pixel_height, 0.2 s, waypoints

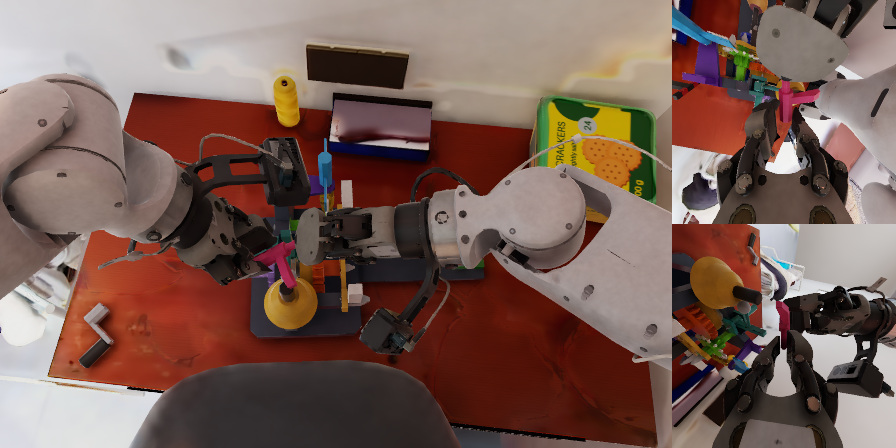R -36 528 187, -92 39 4, -39 -91 -9, 8. L -89 545 171, 44 90 -5, 28 -18 -94, 15. Camera 852, 0 93 37, 100 0 0

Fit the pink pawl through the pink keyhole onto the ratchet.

R303243324500500500492 L257261306500500500485
